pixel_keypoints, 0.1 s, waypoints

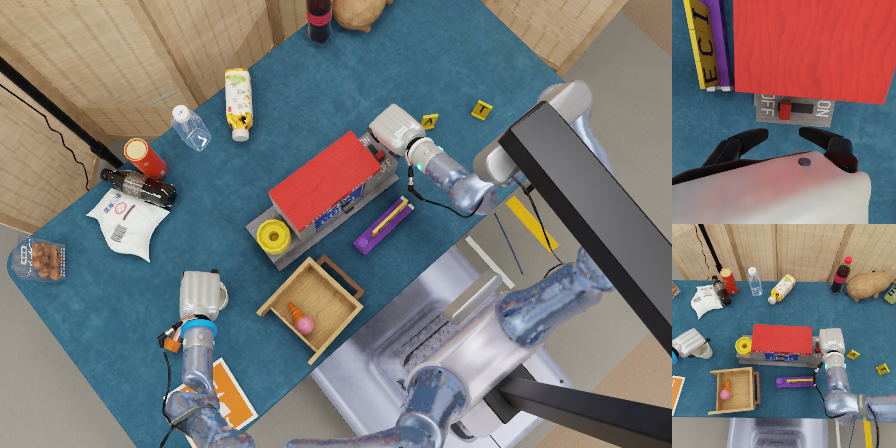R 112 -178 1210, -1 21 98, -69 -71 15, 31, tips -2 74 130, 0 128 136, -11 89 83, -29 88 80, -49 93 78. L -287 164 1211, -1 21 98, -1 -98 21, 70, tips 7 52 135, 9 139 143, 16 85 84, 33 86 78, 51 92 73. Camera 1292, 1 -22 -98

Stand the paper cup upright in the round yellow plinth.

R554352500556393500542373500t500499500i500501500 L361599480374583481373630484
